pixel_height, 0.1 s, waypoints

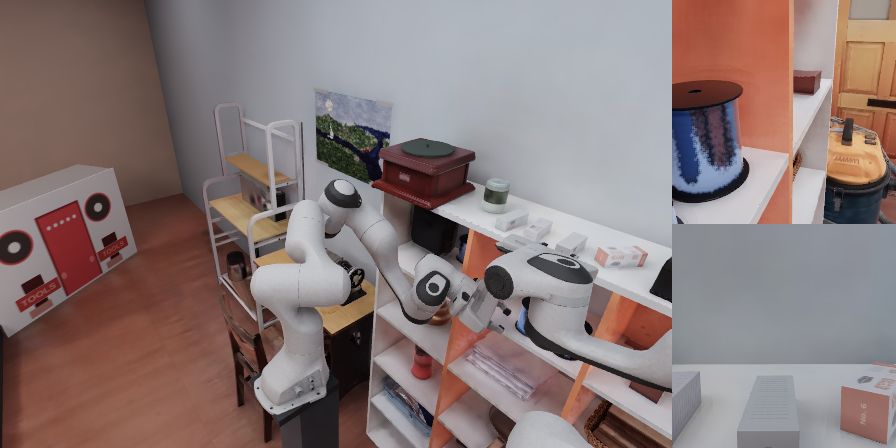R 538 487 776, 78 14 61, 62 0 -78, 58. L 484 753 833, 77 37 -52, -56 0 -83, 77. Camera 842, 0 47 88, 100 0 0

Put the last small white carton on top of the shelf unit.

R559258354497502504501 L503320089500501500501
